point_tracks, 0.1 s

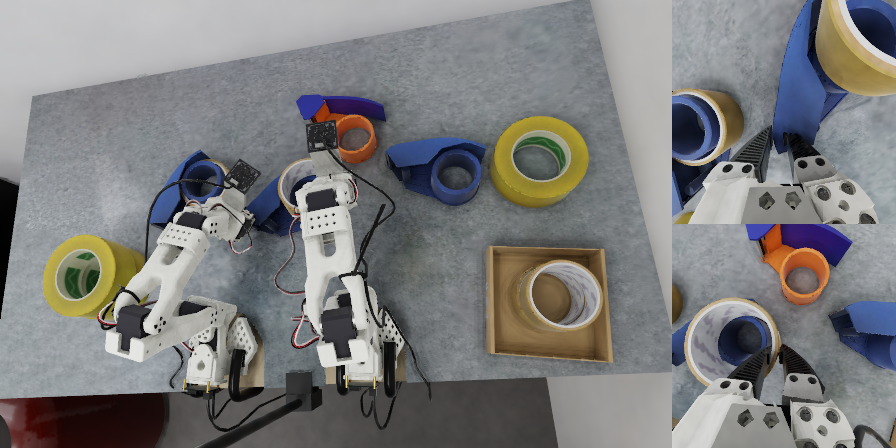R 11 -58 649, 11 -21 97, 98 -13 -14, 7. L -136 -13 709, 27 -10 96, 82 54 -18, 8. Camera 700, -19 -25 -95
0: (333.9, 196.4, 0.532)
1: (334.0, 186.0, 0.651)
2: (352.3, 183.4, 0.647)
10: (211.1, 223.3, 0.594)
11: (258.6, 220.5, 0.707)
12: (244.8, 211.0, 0.712)

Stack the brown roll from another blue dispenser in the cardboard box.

0: (354.0, 188.5, 0.509)
1: (357.5, 176.7, 0.626)
2: (371.5, 176.5, 0.623)
10: (208.4, 218.1, 0.592)
11: (261.1, 221.1, 0.702)
12: (237.7, 205.0, 0.711)
